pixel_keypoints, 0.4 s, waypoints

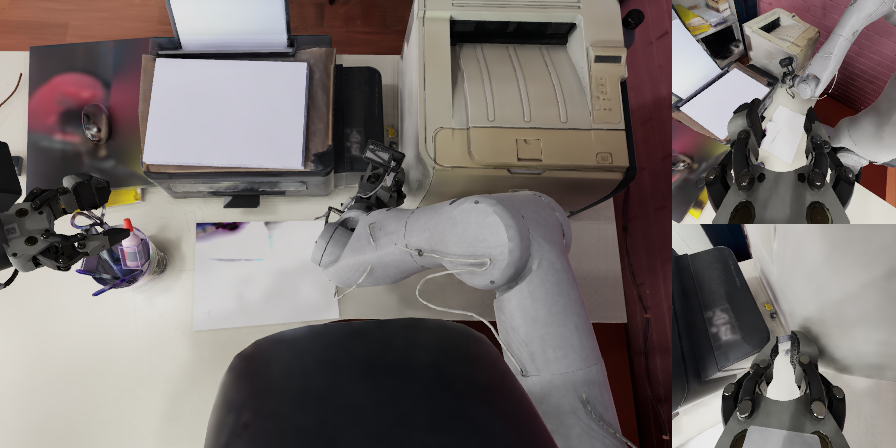R 112 -103 950, 39 -64 67, 90 41 -14, 16. L -273 -14 579, 84 -32 44, 49 80 -35, 55. Camera 1017, 0 -23 -97

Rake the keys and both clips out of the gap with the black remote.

R534485498550427497559433499 L166532500290521499269445501
